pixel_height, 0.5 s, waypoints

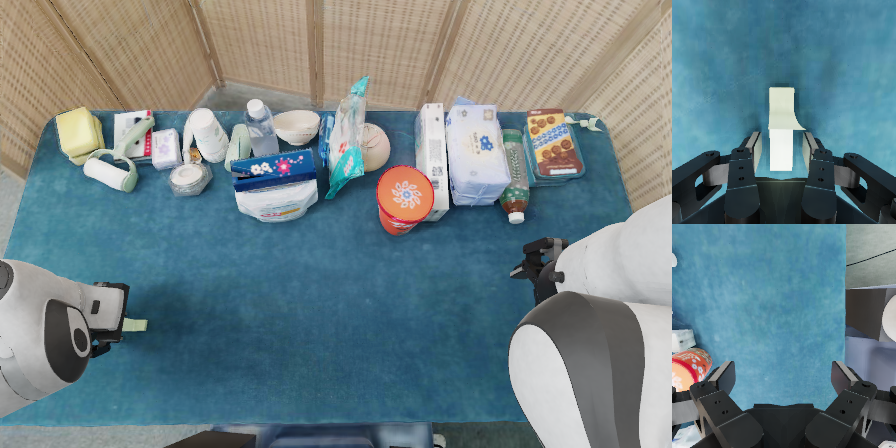R 256 524 87, -2 100 1, -9 1 -100, 85. L -415 807 100, 0 100 -1, 2 -1 -100, 38. Camera 828, 2 93 37, 100 -2 0

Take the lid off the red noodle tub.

L105323066501500499501
